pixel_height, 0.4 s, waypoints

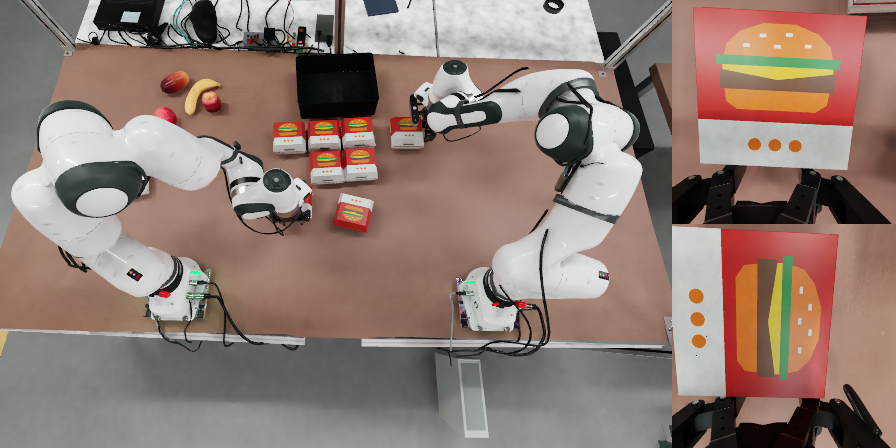R 370 1114 739, 1 100 2, -5 -2 100, 60. L -143 1106 357, 0 100 1, 100 0 4, 59. Camera 1133, 1 95 30, 100 -1 0

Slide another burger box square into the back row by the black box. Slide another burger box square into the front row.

R423132026498497501501 L292221026500497500499
